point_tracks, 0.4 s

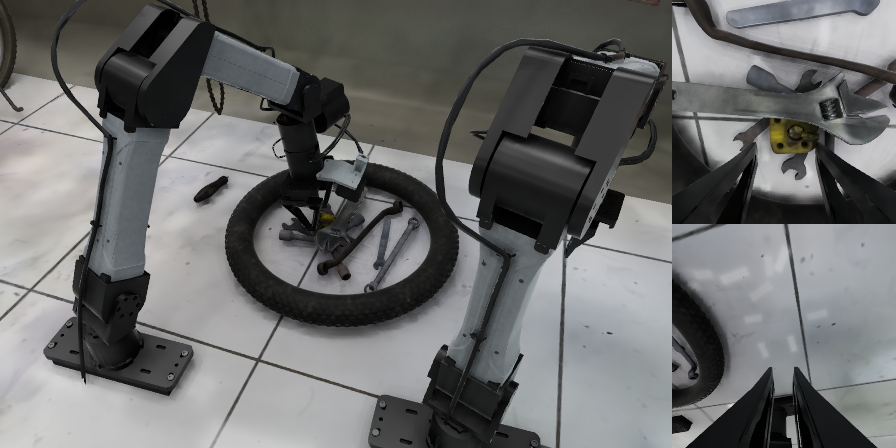R 309 28 737, -1 76 65, 86 34 -39, 22. L -34 -21 946, 17 76 62, -28 64 -71, 62. Camera 641, 0 -75 -66
0: (587.1, 173.5, 0.658)
1: (544.3, 239.1, 0.745)
2: (575.3, 250.1, 0.729)
10: (303.4, 155.4, 0.872)
11: (309.9, 227.3, 0.917)
12: (323.9, 198.5, 0.976)

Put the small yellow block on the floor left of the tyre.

0: (587.0, 173.5, 0.658)
1: (544.2, 239.1, 0.745)
2: (575.3, 250.1, 0.728)
10: (296.9, 151.8, 0.875)
11: (302.5, 224.4, 0.918)
12: (317.0, 196.5, 0.978)
